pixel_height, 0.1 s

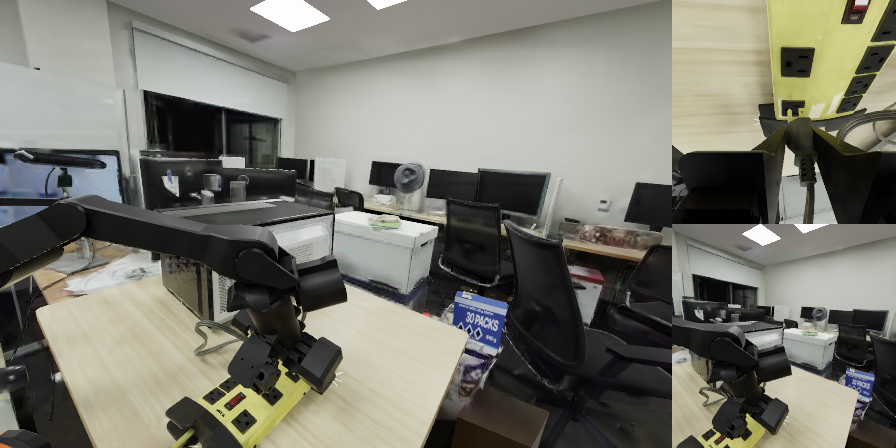R -51 342 400, 15 89 44, -84 -12 53, 19. Camera 431, 2 24 97, 100 -7 0

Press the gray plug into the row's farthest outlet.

R297354087501500500481
